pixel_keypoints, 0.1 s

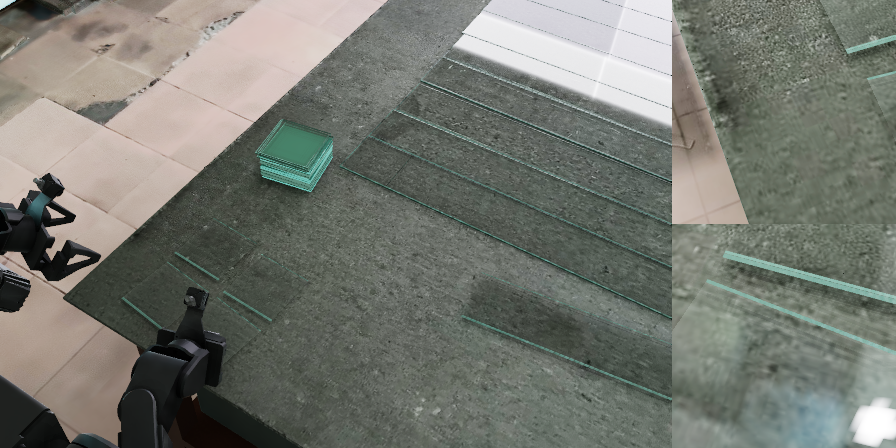R -191 178 1236, 24 -16 96, 96 21 -20, 9. L -408 21 1279, 65 8 76, 57 62 -55, 99. Camera 1055, 0 -67 -75

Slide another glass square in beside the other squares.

R339704492362664494383671493 L175512500262558499232485501
